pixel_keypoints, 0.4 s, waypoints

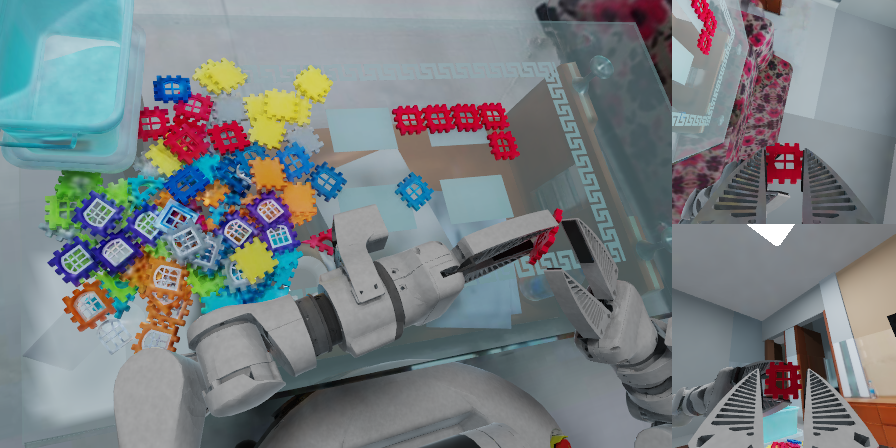R 252 31 547, -63 -64 -45, 45 -77 46, 59. L 211 12 544, 91 -32 26, 7 -49 -87, 47. Camera 697, 25 -32 -91

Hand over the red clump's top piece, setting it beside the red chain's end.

R758620497704573496722484500 L599573499705494503682535496
